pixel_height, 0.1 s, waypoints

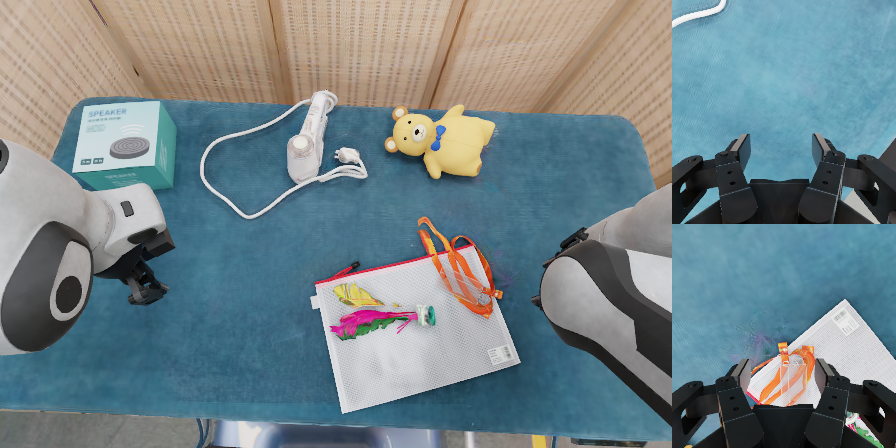R 348 600 132, 0 100 0, -47 0 -88, 58. L -291 583 145, 0 100 0, 48 0 -87, 56. Camera 754, 0 93 36, 100 0 0

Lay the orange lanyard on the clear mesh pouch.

done
